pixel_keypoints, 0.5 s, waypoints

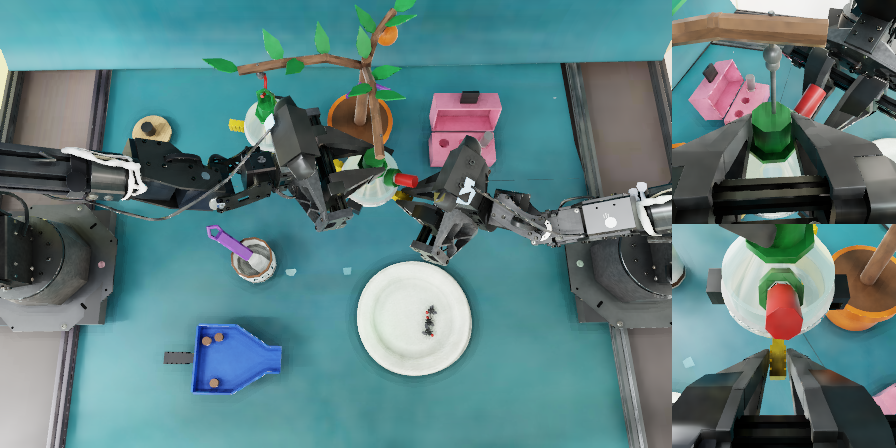R 102 -39 700, -71 -22 67, 46 -86 20, 12. L 49 -84 633, 92 -20 33, 29 92 -26, 25. Camera 796, 0 -26 -97

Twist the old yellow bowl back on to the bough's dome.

R646474504567465503573447500 L450426500539413506535393496
